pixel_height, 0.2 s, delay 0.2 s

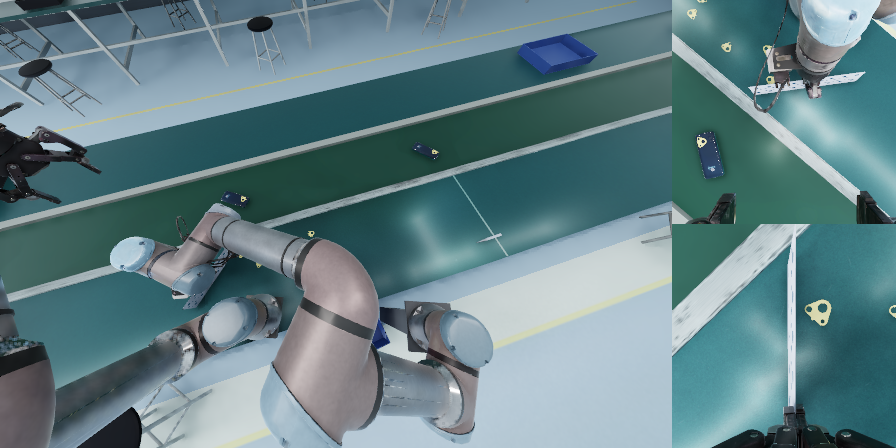R -493 698 115, -10 99 4, 90 11 -42, 2. L -595 340 244, 0 100 0, -55 0 -84, 88. Camera 778, -3 92 39, 100 3 0

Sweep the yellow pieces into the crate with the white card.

R218267078501500499498 L079186438
